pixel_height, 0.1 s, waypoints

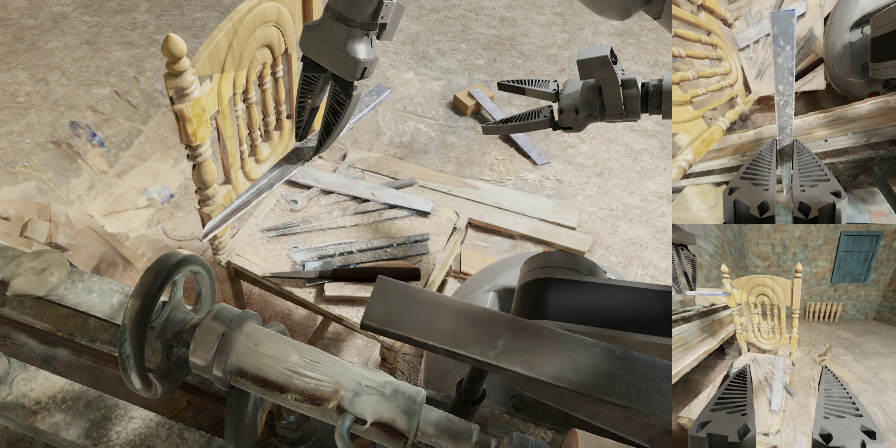R 291 694 860, -86 36 35, 37 -1 93, 119. L -32 569 634, -30 93 -23, 75 8 -65, 27. Camera 981, 0 77 64, 100 0 0

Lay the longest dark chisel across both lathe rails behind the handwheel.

L234176376511489506473
